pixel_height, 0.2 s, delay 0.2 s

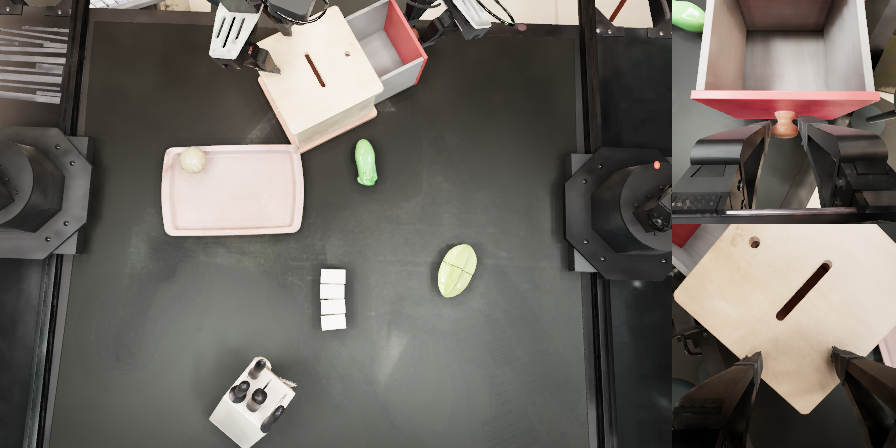R -76 645 337, 42 90 -11, -29 1 -96, 53. L 126 710 394, -50 82 -27, -47 1 88, 22. Camera 766, 1 99 14, 100 -1 0

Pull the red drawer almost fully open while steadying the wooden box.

R279052119499500502500 L415036056500500500478
